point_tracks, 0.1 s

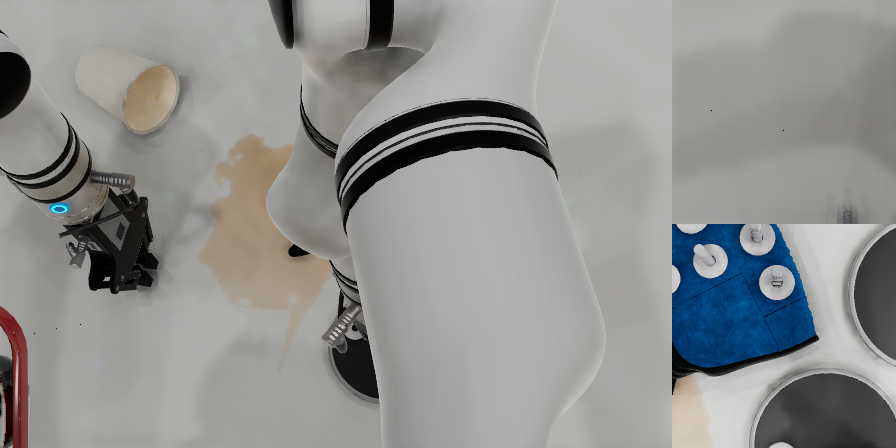R 53 109 892, 14 43 89, 77 52 -37, 20. L -174 40 972, 19 43 88, 23 -89 38, 10. Camera 871, -15 -43 -89
0: (386.8, 301.9, 0.785)
1: (381.6, 342.1, 0.899)
2: (420.3, 369.7, 0.884)
10: (90.3, 210.4, 0.866)
11: (146.8, 253.8, 0.978)
12: (136.9, 284.3, 0.966)

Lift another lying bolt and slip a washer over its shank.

0: (380.7, 258.0, 0.755)
1: (370.2, 307.5, 0.868)
2: (403.1, 333.2, 0.857)
10: (78.3, 193.7, 0.833)
11: (152.5, 240.3, 0.940)
12: (144.8, 261.4, 0.934)
